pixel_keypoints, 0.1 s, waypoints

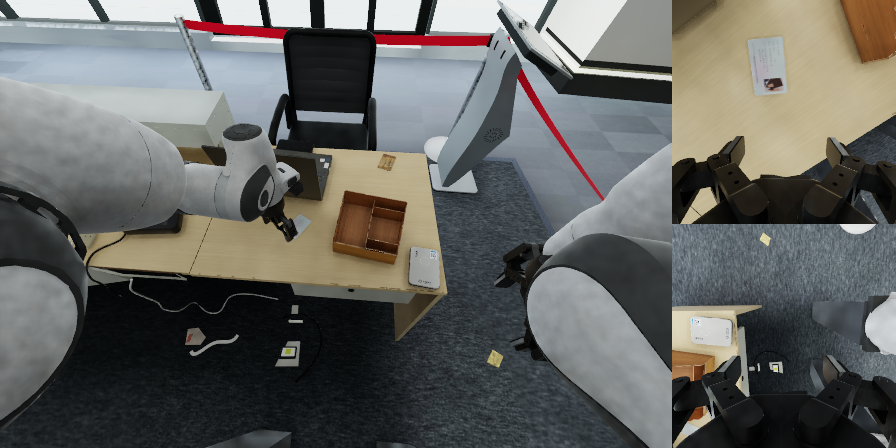R 268 136 414, 1 57 82, -9 82 -57, 85. L -162 15 755, 2 56 83, 75 54 -38, 85. Camera 744, 0 -56 -83

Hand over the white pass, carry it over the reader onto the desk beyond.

L439467546460519544434491537
